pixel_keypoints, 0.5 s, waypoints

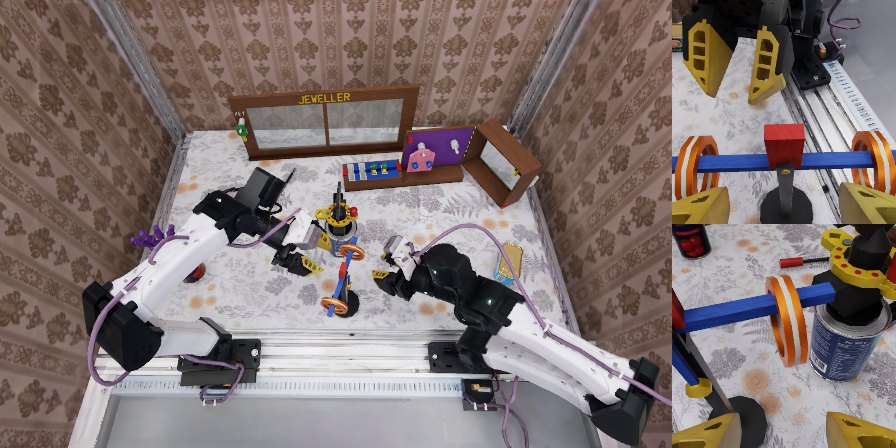R 100 93 810, -73 -18 66, 54 -73 40, 36. L -29 70 759, 84 47 26, -32 82 -47, 46. Camera 947, -4 -50 -86

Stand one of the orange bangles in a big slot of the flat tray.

R585636413526644405532610409 L435510500480573498491528502
